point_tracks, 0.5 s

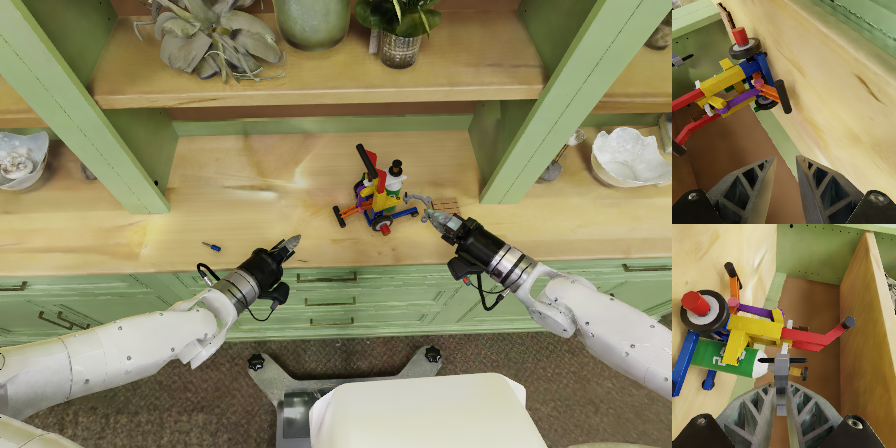R 207 -26 786, -71 -57 41, -18 -42 -89, 8. L -95 34 823, 54 -52 66, -54 38 75, 15. Camera 809, 0 -50 -87
0: (481.4, 244.6, 0.737)
1: (432.1, 214.7, 0.799)
2: (432.8, 208.8, 0.774)
10: (257.4, 271.1, 0.744)
11: (290.4, 241.6, 0.836)
12: (297.6, 236.1, 0.810)

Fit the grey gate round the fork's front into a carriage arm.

0: (492.6, 238.9, 0.770)
1: (448.8, 205.8, 0.832)
2: (450.0, 201.2, 0.815)
10: (257.0, 276.4, 0.743)
11: (291.0, 246.3, 0.834)
12: (295.8, 238.8, 0.807)
